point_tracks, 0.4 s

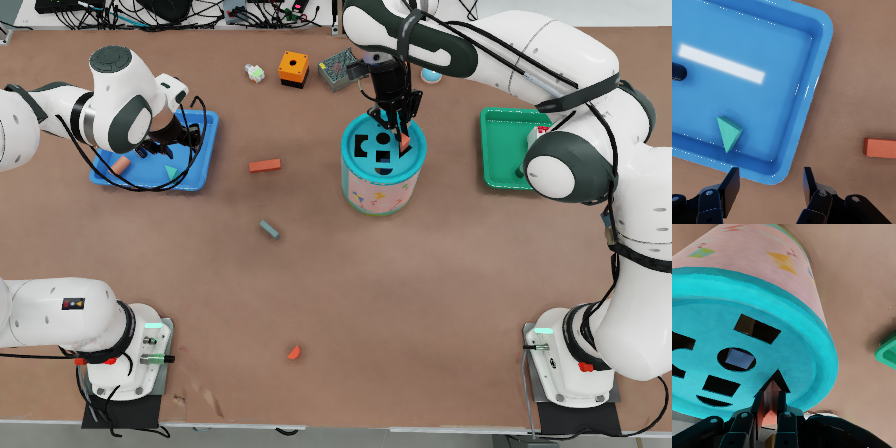R 152 -208 934, 28 78 57, 89 -43 15, 16. L -391 -183 1025, 0 29 96, 98 -20 6, 60. Camera 1024, -2 -36 -93
0: (391.0, 84.4, 0.866)
1: (394.7, 137.6, 0.931)
2: (408.2, 131.3, 0.936)
10: (164.1, 128.2, 0.910)
11: (198.9, 149.3, 1.028)
12: (167.5, 155.4, 1.023)

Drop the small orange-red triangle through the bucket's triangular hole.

0: (390.9, 84.0, 0.867)
1: (398.0, 135.4, 0.935)
2: (405.4, 131.9, 0.937)
10: (147.0, 137.4, 0.932)
11: (181.6, 153.9, 1.053)
12: (152.0, 164.5, 1.043)
